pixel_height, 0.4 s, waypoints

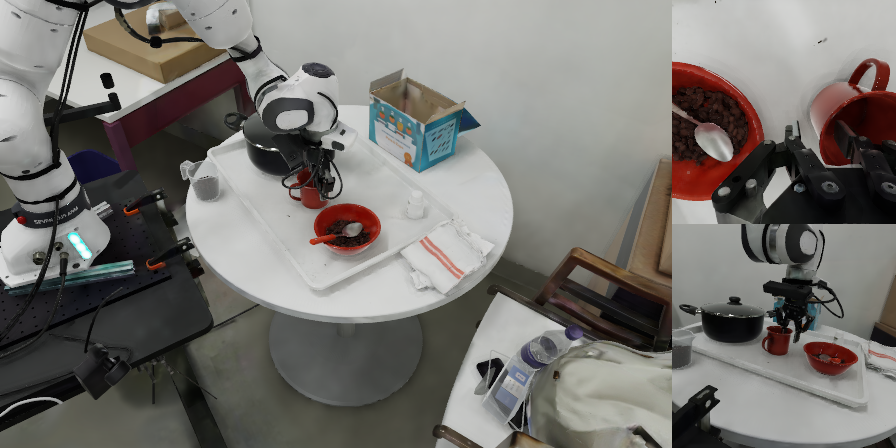R -40 790 962, -1 100 3, -41 -4 91, 38. Camera 855, 0 69 73, 100 0 0

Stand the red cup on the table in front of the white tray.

R321191065500500500462
